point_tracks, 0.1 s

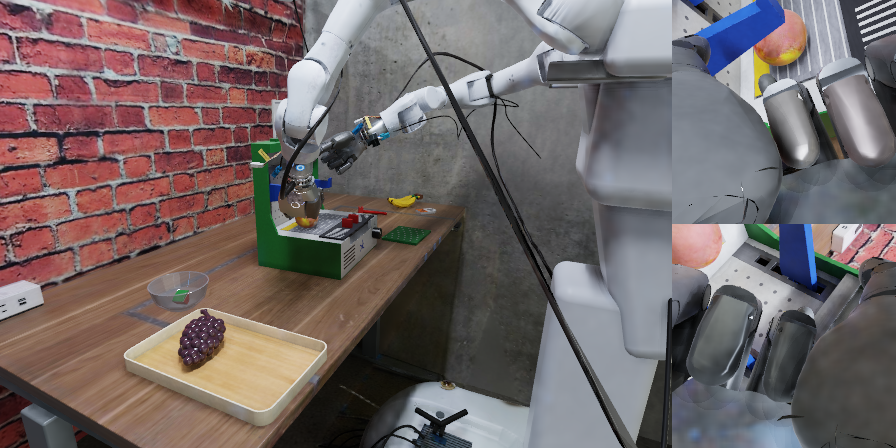R -64 -164 1043, -67 49 -56, 45 -34 -83, 45, tips -23 -129 249, -21 -184 250, -3 -137 150, 18 -140 143, 34 -152 127. L -101 -72 985, 3 -20 98, 17 97 19, 43, tips -49 140 239, -48 191 239, -19 146 142, 0 150 131, 19 159 122. Camera 418, 0 -96 -28
0: (341.9, 143.9, 1.110)
1: (306.6, 166.9, 1.070)
2: (316.5, 155.2, 1.016)
3: (-0.023, -0.129, 0.249)
4: (-0.021, -0.184, 0.250)
5: (-0.003, -0.137, 0.150)
6: (0.018, -0.140, 0.143)
7: (0.034, -0.152, 0.127)
10: (287.5, 201.7, 0.868)
11: (297.4, 207.1, 0.991)
12: (292.4, 181.9, 0.979)
13: (-0.049, 0.140, 0.239)
14: (-0.048, 0.191, 0.239)
15: (-0.019, 0.146, 0.142)
16: (0.000, 0.150, 0.131)
17: (0.019, 0.159, 0.122)

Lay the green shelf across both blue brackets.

0: (341.9, 144.0, 1.110)
1: (306.5, 167.1, 1.070)
2: (316.7, 155.0, 1.015)
4: (-0.020, -0.183, 0.250)
10: (287.2, 201.5, 0.860)
11: (297.2, 207.7, 0.984)
12: (292.0, 181.0, 0.972)
13: (-0.048, 0.140, 0.239)
14: (-0.047, 0.190, 0.238)
16: (0.000, 0.150, 0.132)
